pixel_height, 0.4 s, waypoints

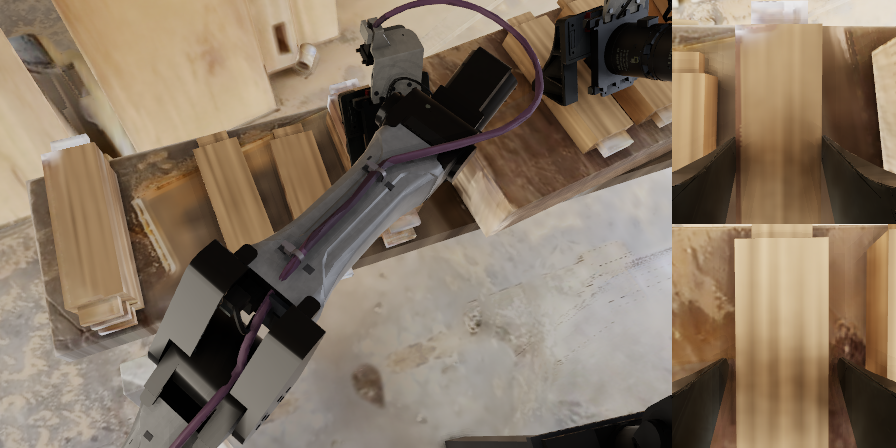R 352 538 450, -34 69 65, 89 1 45, 82. L 102 594 367, -26 67 69, 93 0 36, 61. Camera 660, 8 92 38, 100 -9 0

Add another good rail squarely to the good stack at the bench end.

R574059153500500500501 L366129097499500500485
